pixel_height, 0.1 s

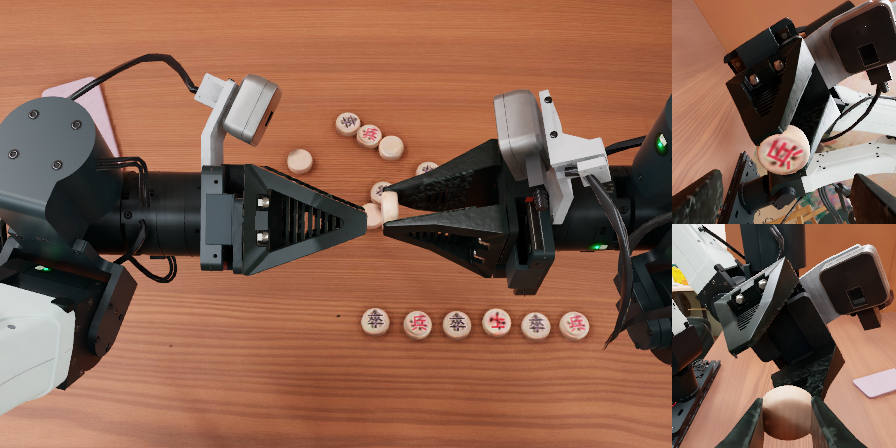R 43 456 235, -100 1 0, 0 3 100, 23. L 4 457 230, 100 -1 -3, -2 -87 -49, 57. Camera 707, 0 90 44, 100 0 0

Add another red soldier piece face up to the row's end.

R402210250519500499477 L364212250455497500501
